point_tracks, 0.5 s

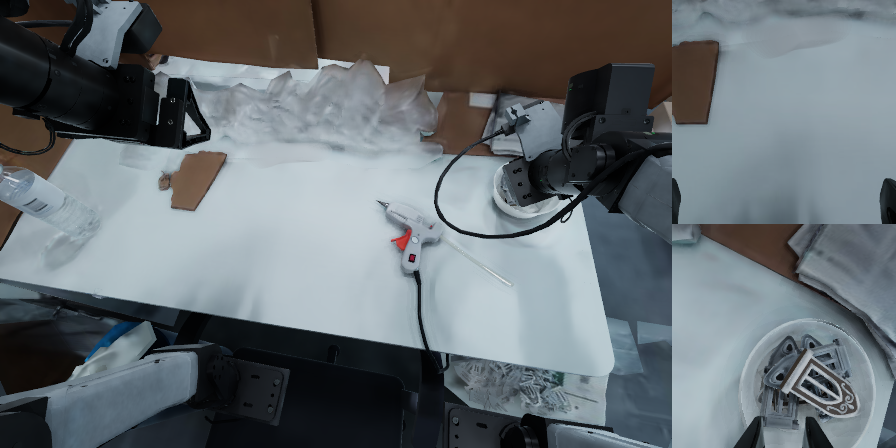R 312 -81 501, 20 -13 97, 90 -37 -23, 21. L -206 -115 363, 18 -1 98, 97 13 -18, 98. Camera 556, -9 -44 -89
0: (563.4, 171.5, 0.384)
1: (512.2, 179.6, 0.506)
2: (537.9, 169.7, 0.496)
10: (53.6, 82.9, 0.245)
11: (208.2, 131.5, 0.352)
12: (121.7, 124.0, 0.373)

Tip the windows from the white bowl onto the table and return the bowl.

0: (553.0, 176.1, 0.398)
1: (506.9, 183.4, 0.519)
2: (531.3, 173.2, 0.510)
